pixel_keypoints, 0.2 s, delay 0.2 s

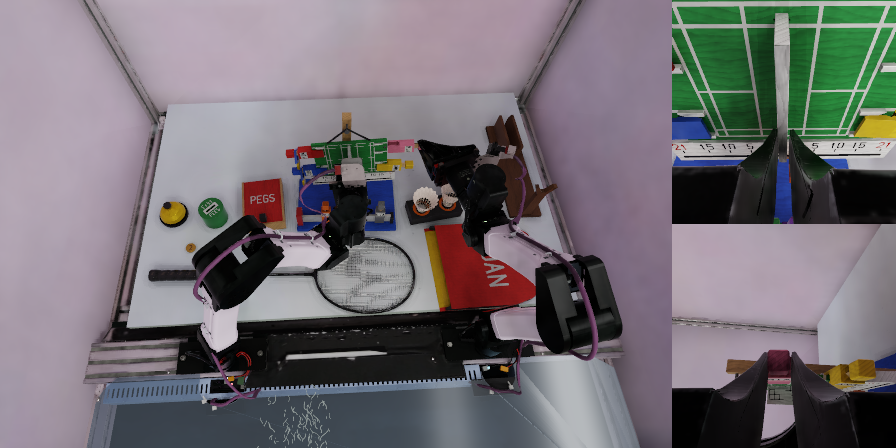R 201 -175 915, -33 -83 44, 11 43 89, 16. L 37 -122 974, 2 -88 47, 99 -4 -11, 6. Camera 978, -2 -47 -88

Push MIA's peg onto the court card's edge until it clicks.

R611447496588379503586387488 L516489500520424500511425500
